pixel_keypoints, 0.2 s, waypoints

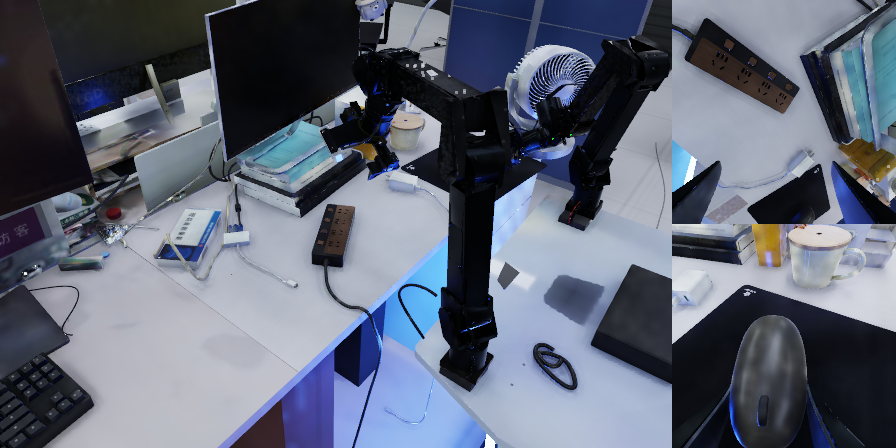R 410 -186 1428, -83 24 50, 32 -53 78, 59. L 54 -133 1089, -20 54 82, -39 -81 44, 87. Camera 742, 1 -80 -59

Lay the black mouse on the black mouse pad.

R694388512649412522651402499 L542343500515373501538436499
